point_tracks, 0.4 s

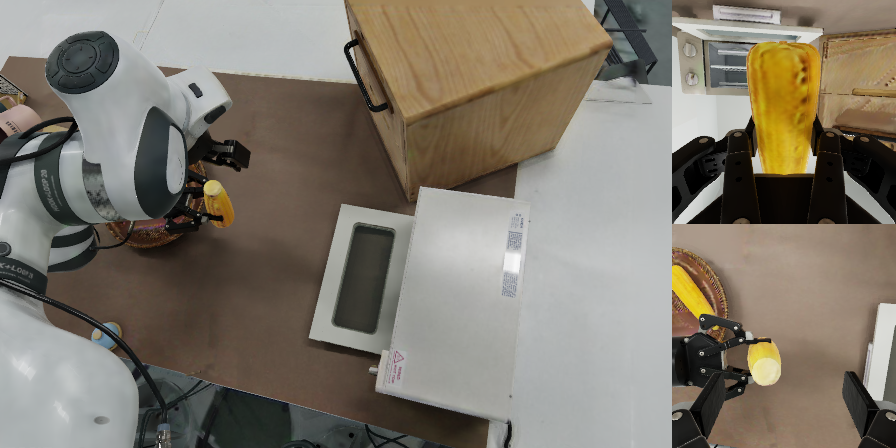R -205 -102 730, 7 13 99, 99 14 -9, 87. L -232 -34 870, 99 14 2, 13 -92 37, 45. Camera 925, -18 -35 -92
0: (183.9, 140.2, 0.612)
1: (183.2, 159.3, 0.735)
2: (244.6, 167.2, 0.725)
10: (160.5, 198.1, 0.868)
11: (223.8, 192.3, 0.882)
12: (216.6, 221.7, 0.858)

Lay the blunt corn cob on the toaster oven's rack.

0: (177.7, 147.1, 0.621)
1: (174.6, 167.8, 0.742)
2: (236.3, 175.3, 0.736)
10: (161.3, 192.4, 0.860)
11: (222.1, 193.5, 0.858)
12: (219.4, 205.2, 0.850)
